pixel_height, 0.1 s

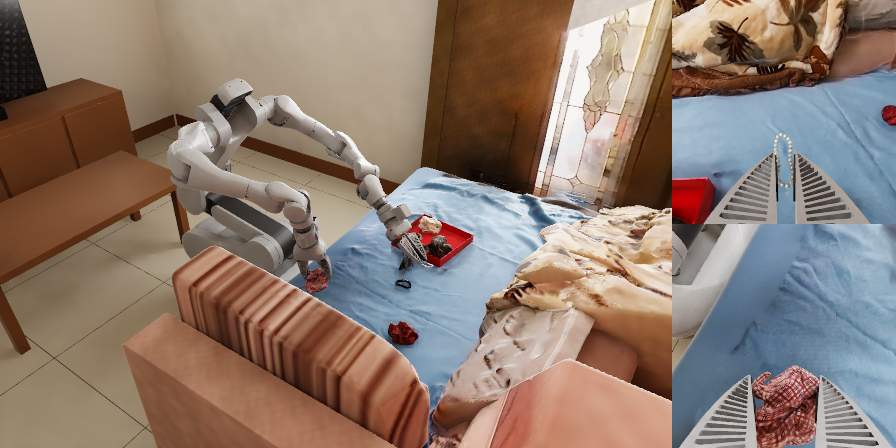R -63 1135 1341, 16 97 17, 98 -13 -18, 73. L 312 1154 1457, 57 57 -60, -73 0 -69, 19. Camera 1257, 0 56 83, 100 0 0

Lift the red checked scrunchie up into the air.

R324272125501484486496 L417255095501509501495
